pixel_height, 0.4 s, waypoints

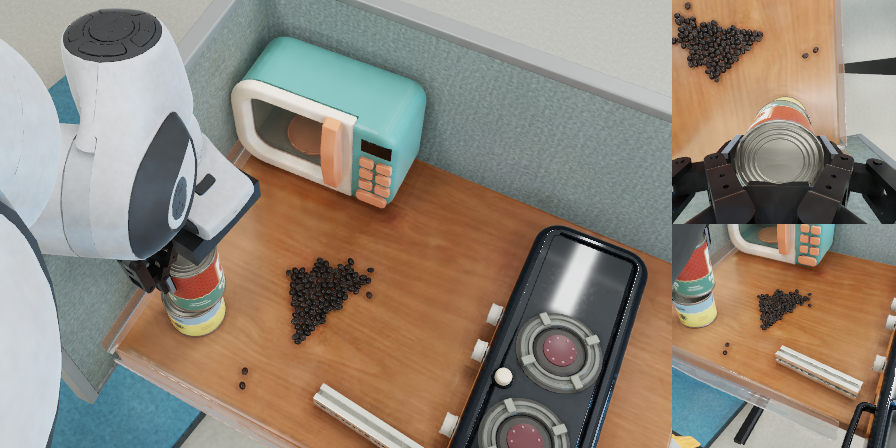R -158 719 407, 0 100 0, -57 0 -82, 63. Camera 851, 0 85 53, 100 0 0

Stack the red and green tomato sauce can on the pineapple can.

R182264123500500500460
